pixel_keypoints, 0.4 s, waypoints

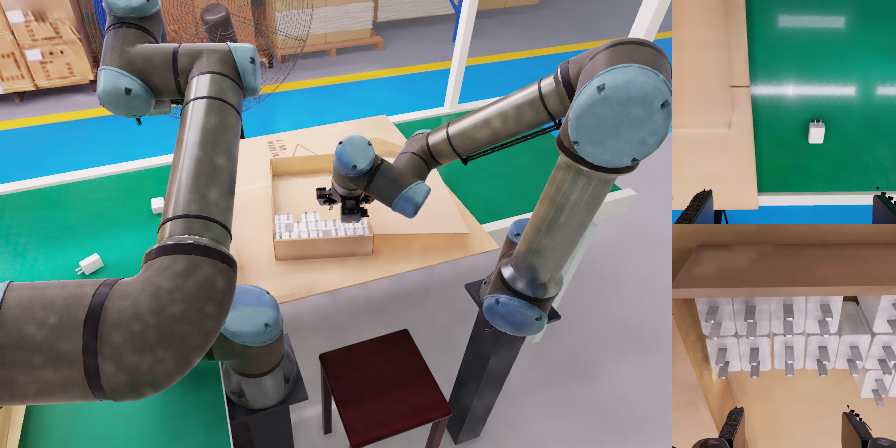R 19 -48 1186, -6 26 96, -100 3 -7, 58. L -345 -214 960, -18 35 92, -94 21 -27, 88. Camera 906, 1 -74 -67

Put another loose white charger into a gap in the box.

R503408553511440546486427552
